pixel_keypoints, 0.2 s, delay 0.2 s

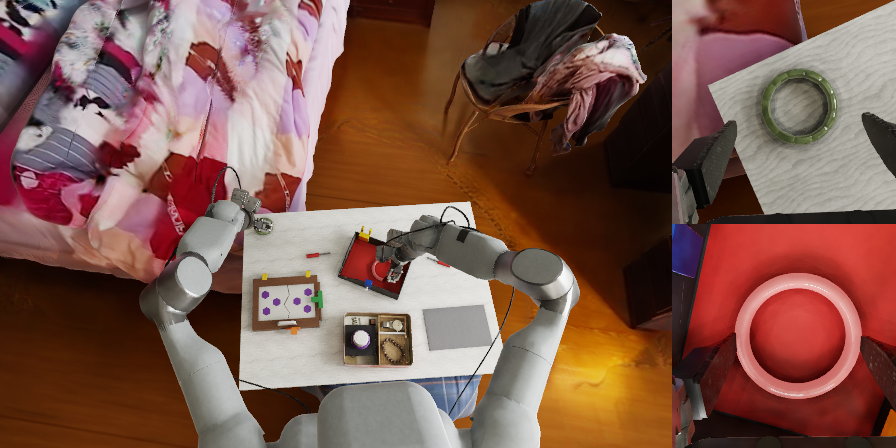R 161 147 1425, -25 40 88, 11 -89 43, 81. L -258 2 1460, 12 8 99, 96 26 -14, 81. Camera 1391, -1 -44 -90

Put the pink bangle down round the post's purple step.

R564543477549582480551543478 L412496500439508500409494501
